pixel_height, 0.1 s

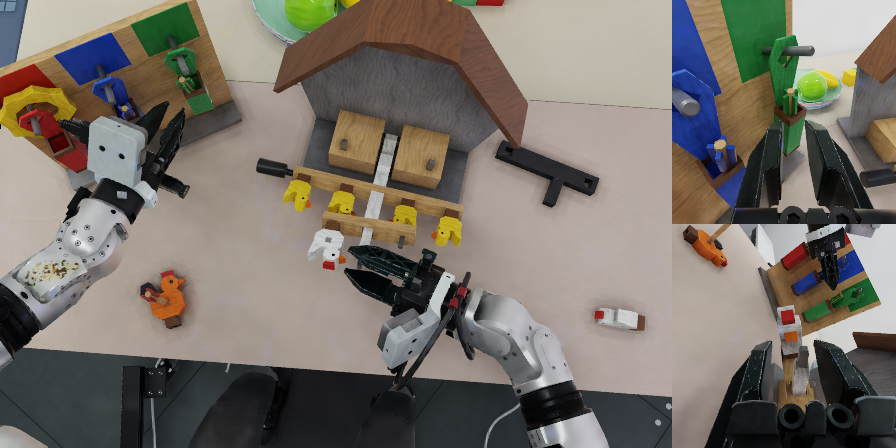R 22 696 125, -89 15 43, 11 -85 52, 31. L -180 648 282, 37 19 91, 92 3 -38, 16. Camera 820, 0 97 24, 100 0 0

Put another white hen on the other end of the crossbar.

R388269136492501488506 L171114172500500500501
